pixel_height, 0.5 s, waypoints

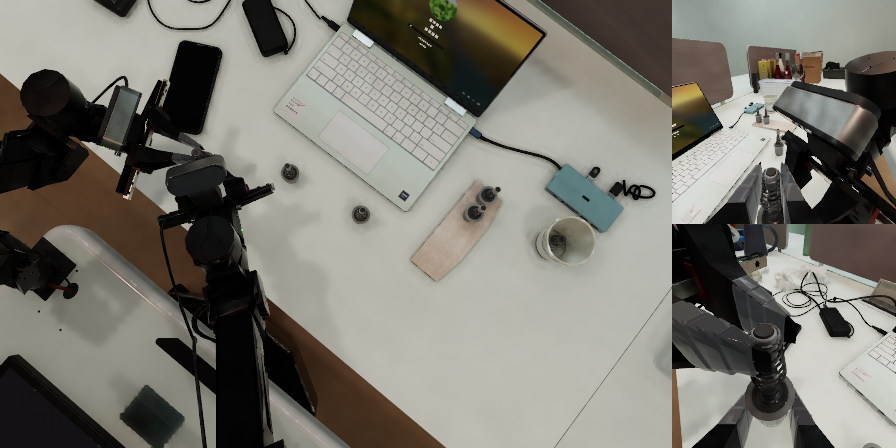R -193 763 185, -28 33 90, 96 0 29, 26. L -196 698 186, 96 0 -28, -28 1 -96, 14. Camera 889, 0 99 12, 100 0 0

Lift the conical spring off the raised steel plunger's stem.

R208165126500500500474 L180143230500500500494
